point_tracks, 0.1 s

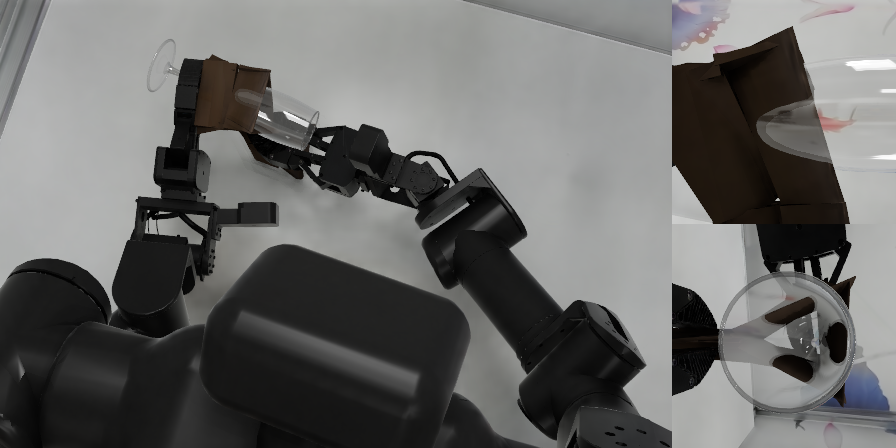R -105 -128 1191, -91 -34 24, 39 -91 16, 16. L -182 -198 1105, 10 -99 10, 4 10 99, 8. Camera 1301, 0 -18 -98
0: (338.7, 159.6, 1.162)
1: (255.0, 143.2, 1.188)
2: (265.4, 120.0, 1.194)
10: (184.2, 162.2, 1.094)
11: (196.9, 73.5, 1.119)
12: (192.5, 67.5, 1.091)

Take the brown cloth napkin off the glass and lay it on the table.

0: (351.6, 164.7, 1.166)
1: (267.8, 146.6, 1.190)
2: (277.3, 125.4, 1.195)
10: (183.3, 161.6, 1.094)
11: (195.1, 72.0, 1.115)
12: (191.8, 67.6, 1.095)
